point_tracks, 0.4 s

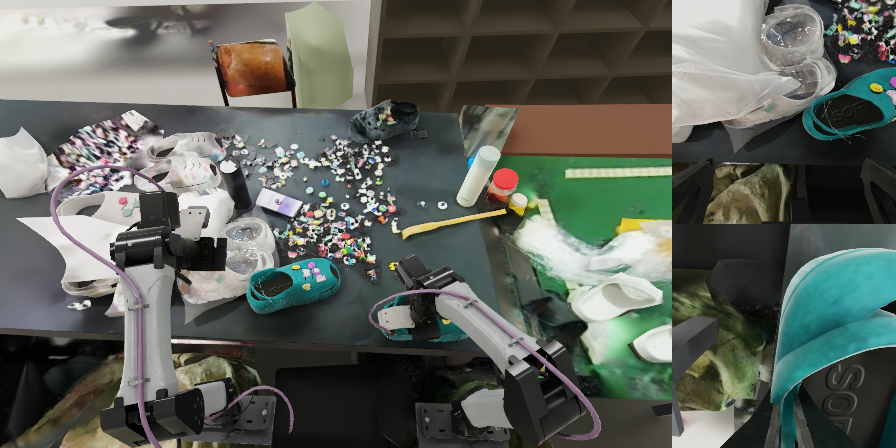R 198 263 898, 0 59 81, -11 -80 58, 6. L -293 67 788, 1 12 99, 100 2 -1, 90. Camera 1007, 0 -55 -83
0: (425.2, 310.5, 0.801)
1: (416.6, 334.5, 0.891)
2: (414.2, 324.4, 0.906)
10: (178.0, 252.3, 0.669)
11: (227.2, 255.4, 0.787)
12: (177.4, 254.2, 0.789)

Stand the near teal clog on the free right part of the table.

0: (445.2, 306.2, 0.813)
1: (433.8, 327.3, 0.908)
2: (432.7, 319.6, 0.919)
10: (178.0, 252.3, 0.669)
11: (227.2, 255.5, 0.787)
12: (177.4, 254.3, 0.789)
